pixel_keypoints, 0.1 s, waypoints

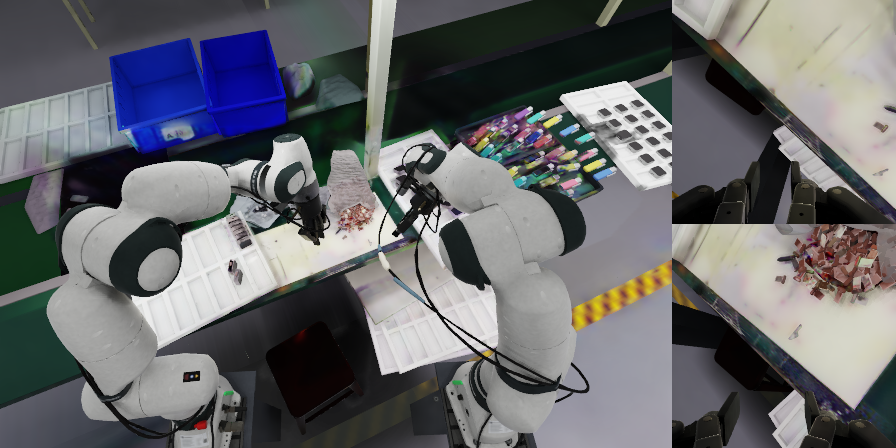R 208 20 1188, -47 64 61, 43 -44 79, 58. L -54 45 1107, 19 74 65, 42 -66 63, 30. Camera 1147, -2 -51 -86

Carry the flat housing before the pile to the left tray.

R590465505565512504575495508 L479477513489514511483527517
